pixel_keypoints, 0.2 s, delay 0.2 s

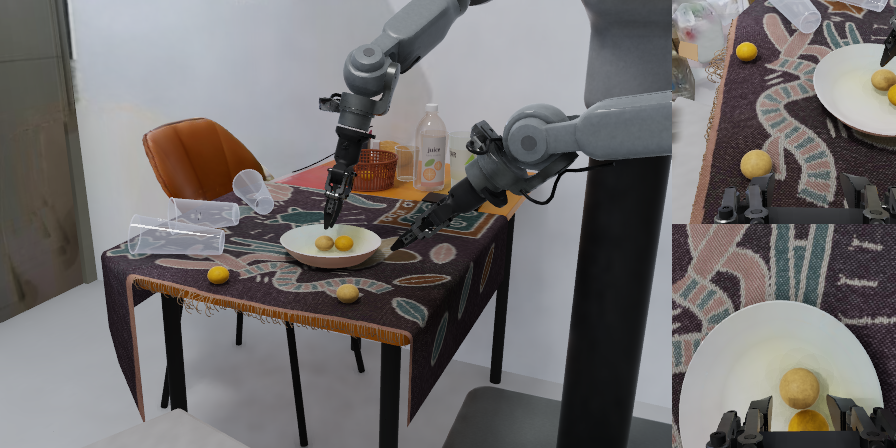R -12 -2 1378, -25 96 13, 22 -7 97, 46. L 111 29 1152, -65 52 55, 48 -29 83, 56. Camera 493, 0 -95 -31

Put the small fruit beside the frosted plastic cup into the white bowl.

R521355537495438544509435546 L541457529506517520489536523
